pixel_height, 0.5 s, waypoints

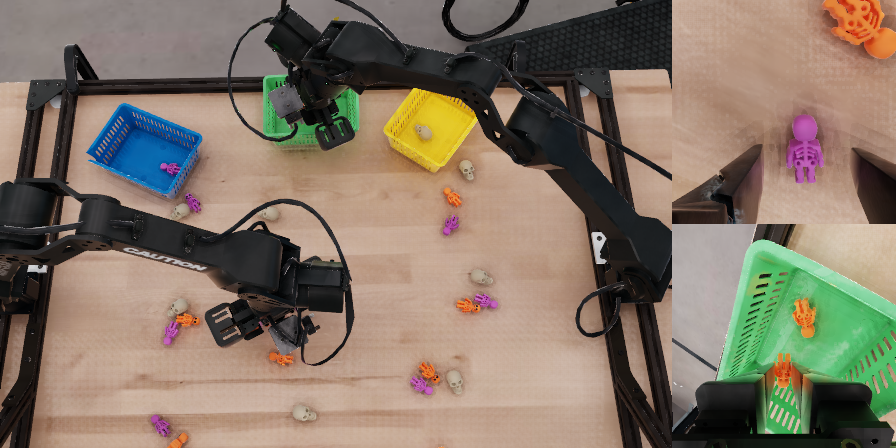R -67 967 579, -34 92 21, 42 35 -84, 13. L -102 986 235, 0 100 0, -88 0 -48, 38. Camera 1006, -1 93 36, 100 1 0

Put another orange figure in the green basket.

R303106037500501500487 L275314015500500500501
